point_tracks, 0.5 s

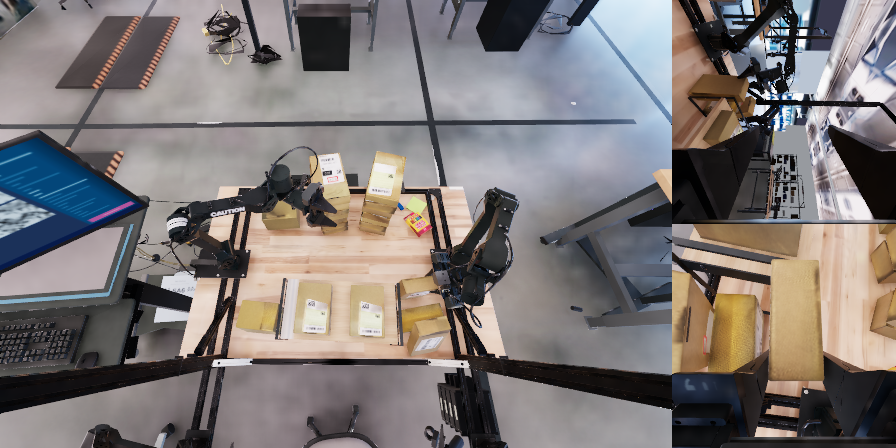R 329 209 865, -48 40 78, -14 -91 39, 48. L -9 -18 743, 86 46 -21, 2 -44 -90, 79. Camera 1051, -1 -43 -90
0: (460.3, 275.7, 0.772)
1: (433.2, 294.0, 0.852)
2: (427.6, 274.4, 0.878)
10: (299.5, 200.4, 0.767)
11: (333.0, 210.0, 0.698)
12: (332.8, 225.2, 0.787)

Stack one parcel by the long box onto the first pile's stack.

0: (462.9, 273.4, 0.758)
1: (434.4, 289.7, 0.841)
2: (430.0, 274.7, 0.861)
10: (299.5, 200.5, 0.768)
11: (333.0, 210.1, 0.698)
12: (332.8, 225.4, 0.788)
